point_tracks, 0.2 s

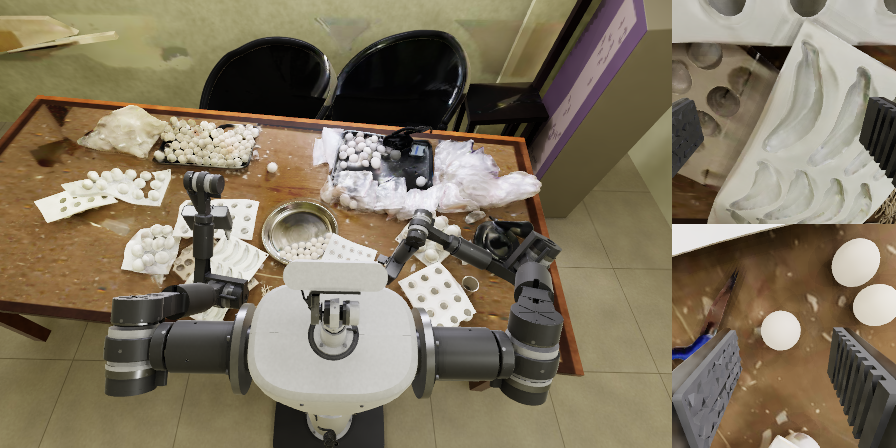R 179 172 1295, -17 46 87, 52 -71 48, 42. L -423 39 1298, -1 58 81, 100 3 -1, 80. Camera 1228, 2 -55 -84
0: (397.9, 260.2, 1.191)
1: (382.9, 279.8, 1.280)
2: (390.9, 266.1, 1.310)
10: (206.5, 214.6, 1.200)
11: (230.2, 235.5, 1.297)
12: (202.0, 234.8, 1.298)

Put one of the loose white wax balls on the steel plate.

0: (395.6, 262.6, 1.210)
1: (381.0, 281.9, 1.299)
2: (389.0, 268.4, 1.329)
10: (206.6, 214.6, 1.200)
11: (230.2, 235.5, 1.297)
12: (202.0, 234.7, 1.298)
